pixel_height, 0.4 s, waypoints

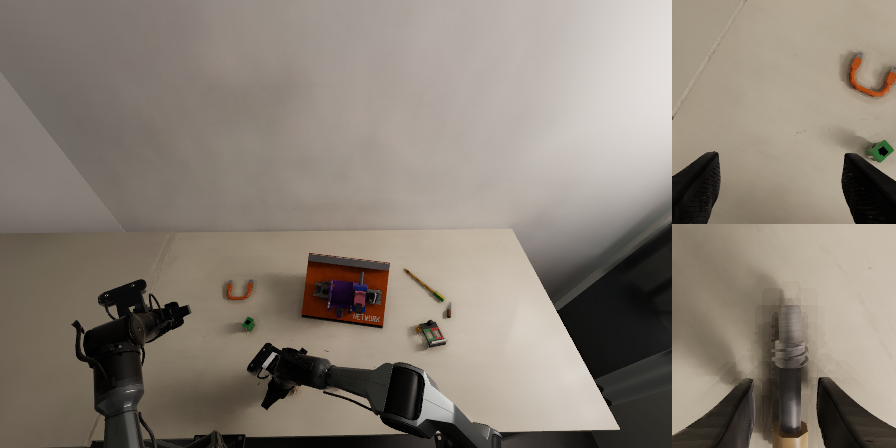R -125 904 226, -17 98 11, 55 0 84, 37. L -390 652 284, -25 84 49, 89 0 46, 71. Camera 926, 2 74 67, 100 -2 0

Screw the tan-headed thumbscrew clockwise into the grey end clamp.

R285381017500500499499 L158321274500500500499
